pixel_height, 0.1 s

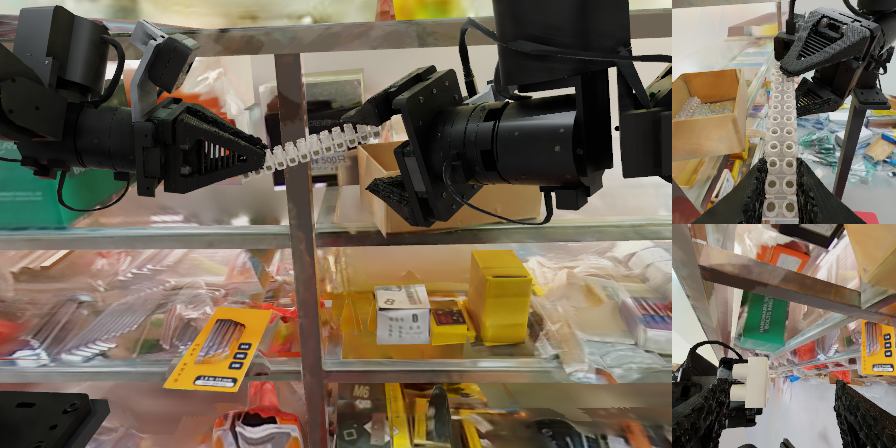R 24 99 436, -67 18 72, 31 95 6, 66. L -80 100 443, 99 17 4, 3 9 -100, 21. Camera 227, -1 36 93, 100 4 0

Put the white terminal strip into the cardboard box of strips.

R362130146503501505499 L253155127500500500479
